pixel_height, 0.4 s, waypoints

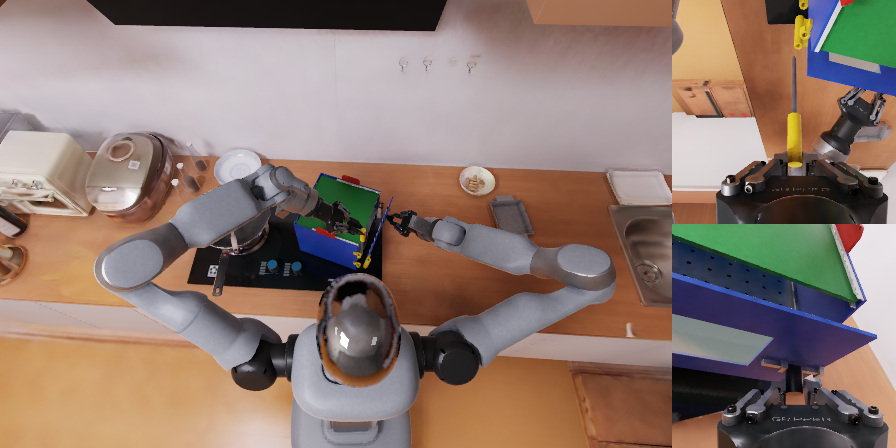R 174 1128 662, -47 65 59, 40 -45 80, 18. L 53 896 483, 76 65 -9, 11 1 99, 15. Camera 1257, -2 87 49, 100 2 0

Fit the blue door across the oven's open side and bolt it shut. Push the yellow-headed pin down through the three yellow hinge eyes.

R391218129500500500482 L361230352500499500485
